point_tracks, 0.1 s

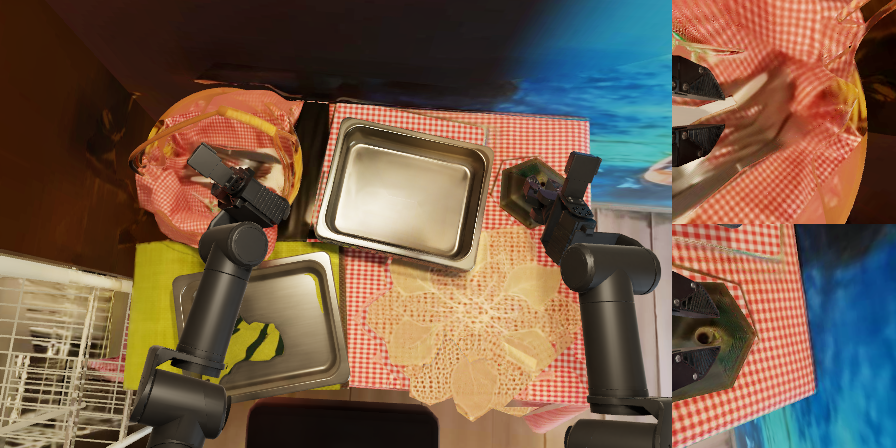R 433 -83 1092, 13 -43 89, 98 20 -5, 29. L -240 -90 1116, -44 -21 87, 60 -79 11, 25. Camera 1131, -1 -18 -98
0: (557.7, 207.4, 0.985)
1: (532.0, 181.9, 1.094)
2: (555.2, 186.6, 1.091)
10: (239.0, 190.6, 1.011)
11: (230.0, 173.3, 1.118)
12: (216.8, 190.1, 1.113)

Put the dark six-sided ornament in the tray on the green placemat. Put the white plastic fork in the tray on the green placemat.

0: (557.6, 207.3, 0.985)
1: (538.8, 183.3, 1.093)
2: (548.3, 185.2, 1.092)
10: (239.8, 191.4, 1.014)
11: (227.0, 178.9, 1.120)
12: (221.2, 186.2, 1.118)
